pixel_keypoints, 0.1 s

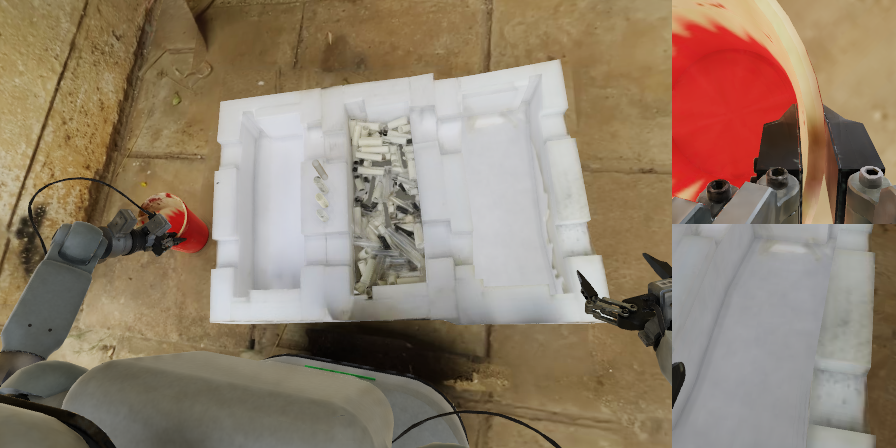R 447 63 647, -4 -62 79, 94 -29 -18, 101. L -436 41 1128, 41 -1 91, 66 70 -29, 9. Camera 1110, -21 -24 -95

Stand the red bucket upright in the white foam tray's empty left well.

L306521475345523478341515476
